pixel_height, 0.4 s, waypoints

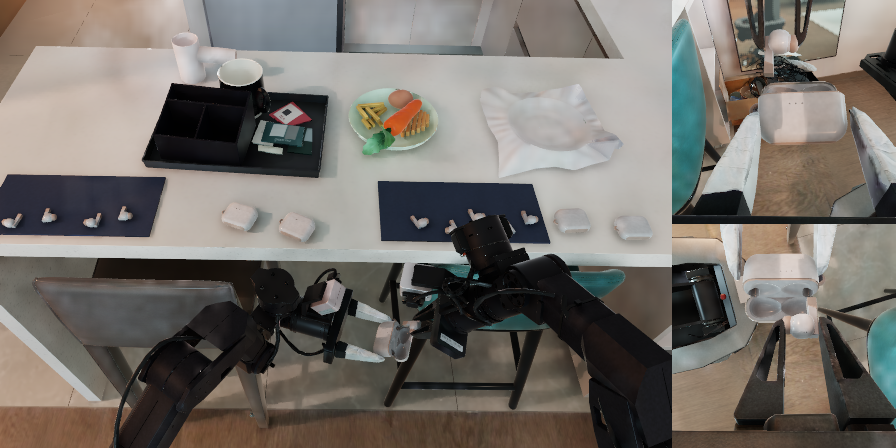R 141 700 345, -52 84 14, 26 -1 97, 23. L 89 743 347, 96 2 -27, -27 0 -96, 59. Camera 751, 2 79 61, 100 -2 0

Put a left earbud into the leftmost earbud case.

R416330038499500501477 L382337008500500500460
